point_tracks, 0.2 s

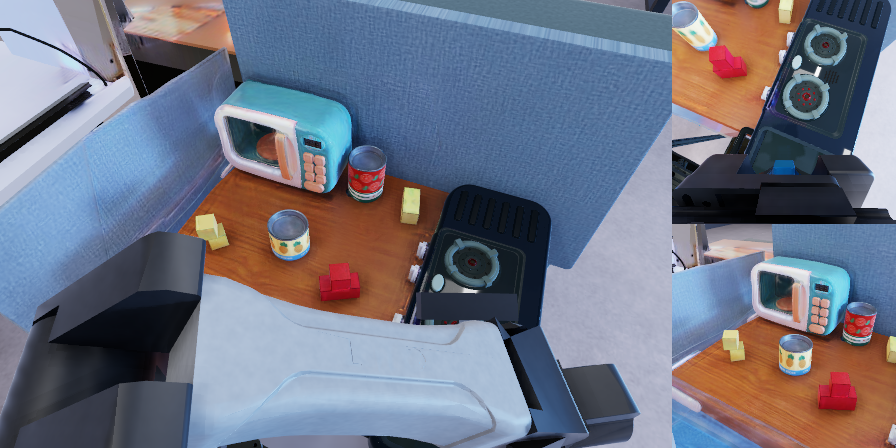R 123 225 495, 0 17 99, 100 1 -1, 25. Camera 592, 0 -62 -79
0: (474.6, 455.0, 0.376)
1: (422.3, 416.8, 0.495)
2: (461.2, 417.4, 0.495)

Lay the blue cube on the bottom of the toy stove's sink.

0: (474.8, 460.5, 0.381)
1: (427.8, 420.4, 0.500)
2: (457.3, 420.7, 0.500)
